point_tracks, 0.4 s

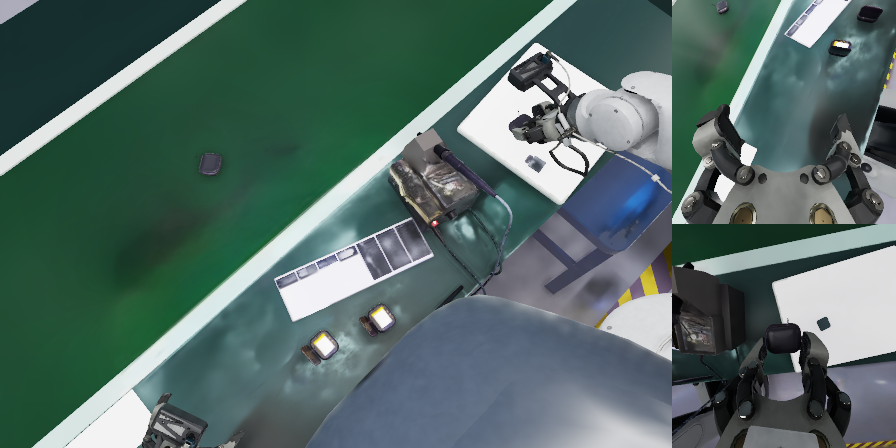R 352 -179 985, -29 -9 95, 82 -53 20, 47. L -210 303 859, 25 -54 80, 91 42 0, 121. Camera 1017, 0 -34 -94
0: (573.2, 120.7, 0.871)
1: (513.2, 135.9, 0.979)
2: (540.6, 117.9, 0.992)
10: (167.7, 482.3, 0.763)
11: (244.8, 431.0, 0.860)
12: (165.3, 394.5, 0.859)

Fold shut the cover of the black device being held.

0: (573.9, 123.3, 0.911)
1: (520.4, 133.3, 1.022)
2: (544.9, 121.5, 1.031)
10: (167.9, 482.2, 0.763)
11: (244.9, 431.0, 0.860)
12: (165.5, 394.5, 0.859)
